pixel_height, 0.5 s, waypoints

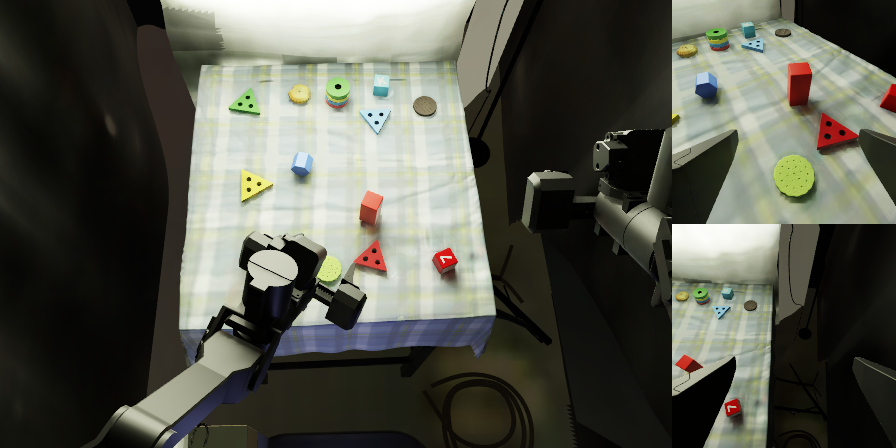R 298 552 311, 0 64 77, 100 -2 2, 86. L -10 758 294, 45 50 74, 86 0 -52, 86. Camera 846, 1 91 41, 100 -1 0

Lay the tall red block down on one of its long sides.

R588177295 L357223070500492499492
